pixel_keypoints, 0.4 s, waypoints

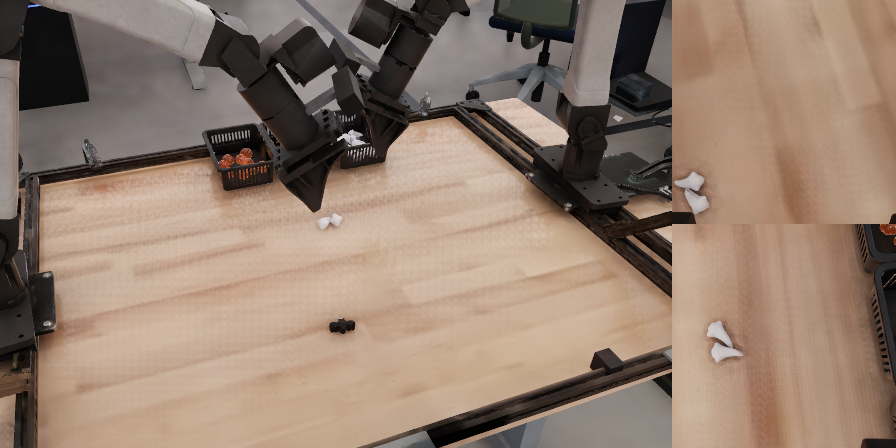R 73 -131 1039, -46 78 43, -21 -56 80, 30. L -34 -37 887, 54 66 53, 9 58 -81, 34. Camera 595, 0 -82 -57

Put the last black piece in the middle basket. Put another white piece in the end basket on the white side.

R527332475514448465492427461 L438479358485604371479560382
